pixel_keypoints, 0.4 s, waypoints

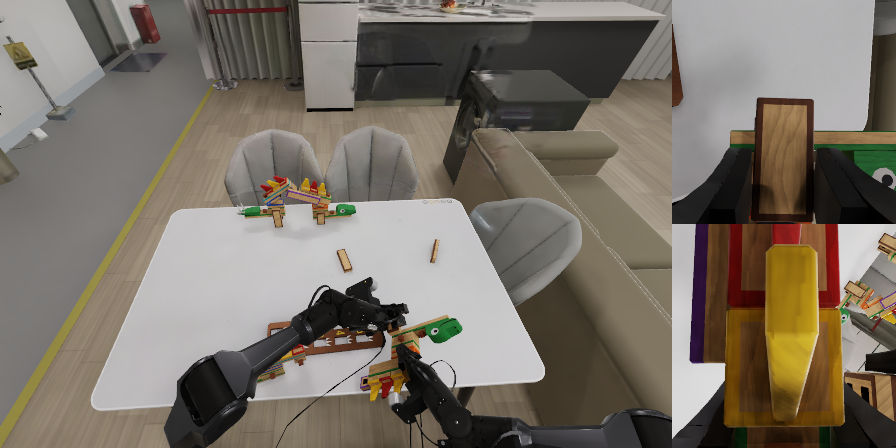R 175 323 744, -23 -22 95, -60 -74 -32, 31. L 141 247 753, 63 37 69, 77 -44 -46, 31. Camera 907, 0 -69 -72

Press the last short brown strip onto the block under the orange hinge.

R597750500573699493568692507 L532644518561652527554656508
